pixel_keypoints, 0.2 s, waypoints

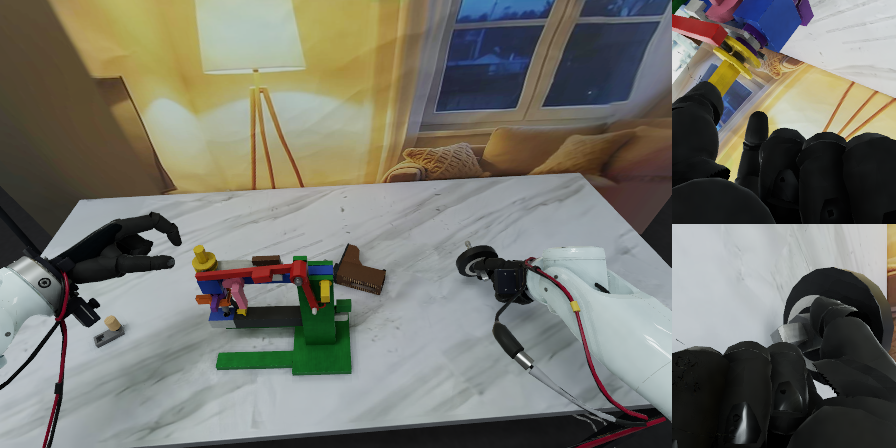R 304 98 760, -54 -38 75, -48 -60 -65, 23, tips 16 -129 201, 26 -146 198, -1 -111 118, 8 -116 107, 22 -114 97. L -253 44 562, 97 11 19, -8 -63 77, 30, tips -15 137 198, -5 164 191, -10 125 107, -2 127 93, 8 125 80. Camera 704, -2 -72 -70

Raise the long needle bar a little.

R695628481640581470639575489t500500500i500500500 L253531500342525503333562497t501500500i500500500l500500500
